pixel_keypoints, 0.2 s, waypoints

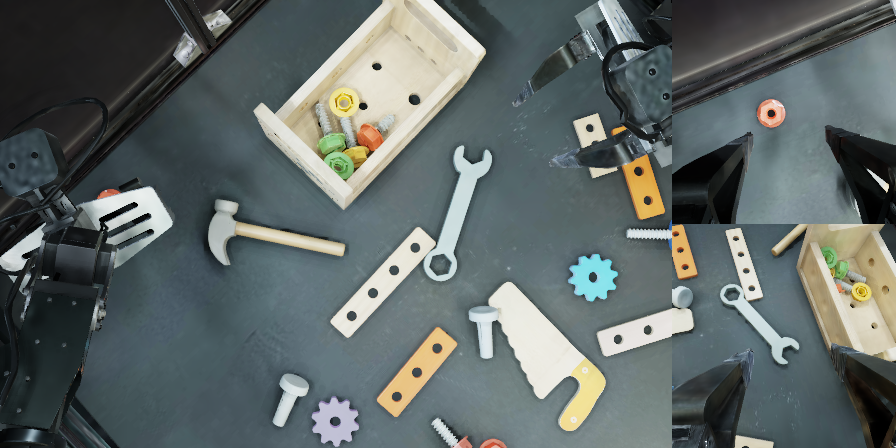R 197 -91 619, -68 36 64, -52 -85 -7, 59. L -240 -16 684, -18 -38 90, 90 -43 0, 58. Camera 763, 0 -5 -100

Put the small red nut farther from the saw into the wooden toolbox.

R832259500 L250564516304464513233511512
